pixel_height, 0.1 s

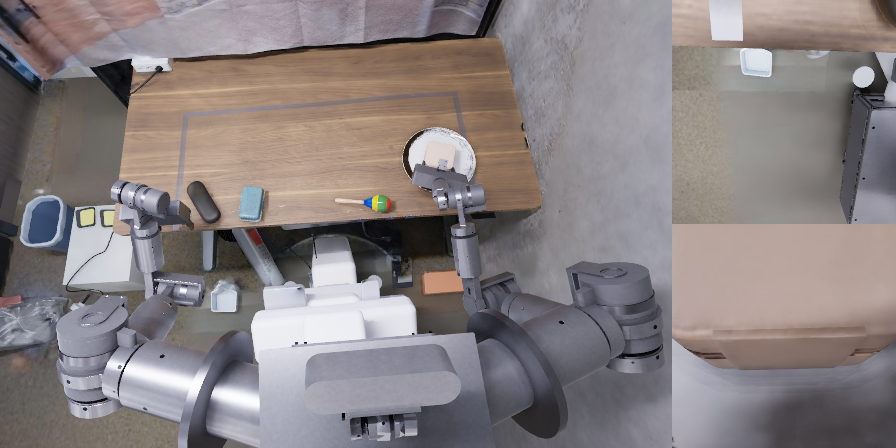R 333 1171 572, 19 71 68, 96 -1 -27, 95. L -526 1127 350, 0 100 2, 100 0 8, 96. Camera 1221, -1 95 30, 100 1 0

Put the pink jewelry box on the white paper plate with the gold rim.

R438168050500500500462
